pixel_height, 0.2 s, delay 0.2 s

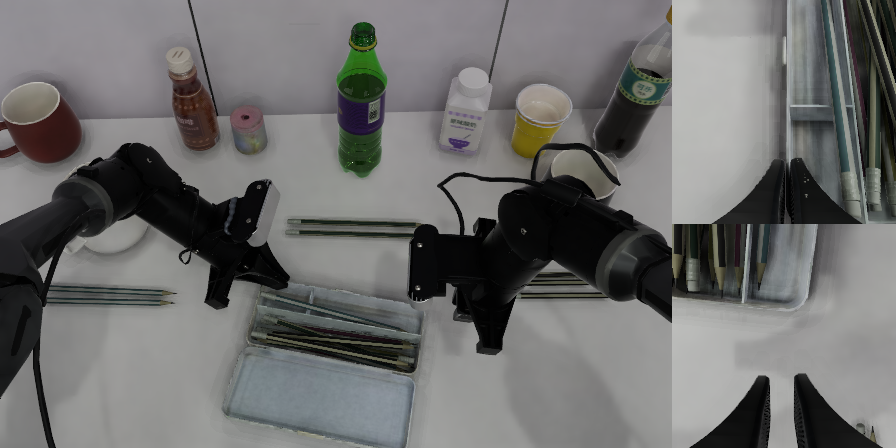R 136 648 310, -16 98 8, 8 -7 99, 11. L -81 684 367, 65 75 -15, -20 -2 -98, 2. Camera 713, -1 84 55, 100 1 0

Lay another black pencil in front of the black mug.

R408321068494508491499 L277279028500500500498
